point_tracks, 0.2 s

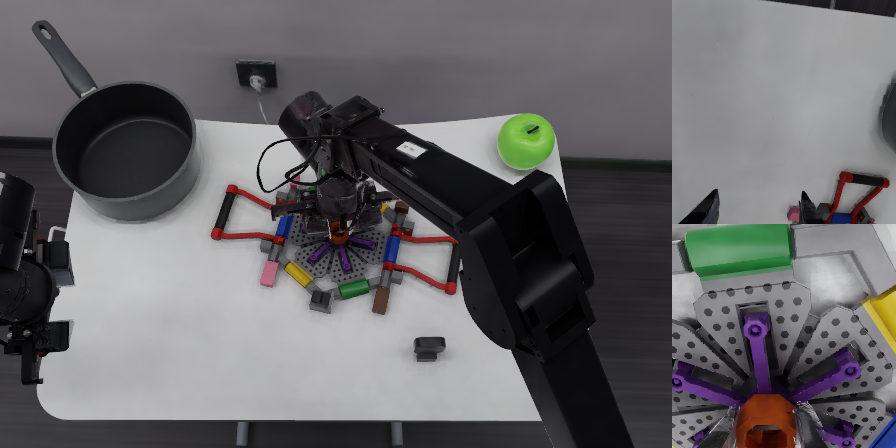R 3 6 886, -3 41 91, 99 -14 10, 27. L -297 87 713, 3 23 97, -11 -97 23, 36. Camera 841, 2 -42 -91
0: (342.0, 187.8, 0.777)
1: (321.4, 230.8, 0.884)
2: (355.5, 226.0, 0.889)
10: (9.3, 289.1, 0.597)
11: (66.0, 278.1, 0.720)
12: (66.7, 329.2, 0.707)

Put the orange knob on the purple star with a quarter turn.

0: (343.0, 191.2, 0.781)
1: (333.4, 232.6, 0.890)
2: (347.8, 230.9, 0.891)
10: (9.4, 289.0, 0.597)
11: (66.0, 277.9, 0.720)
12: (66.7, 329.5, 0.707)
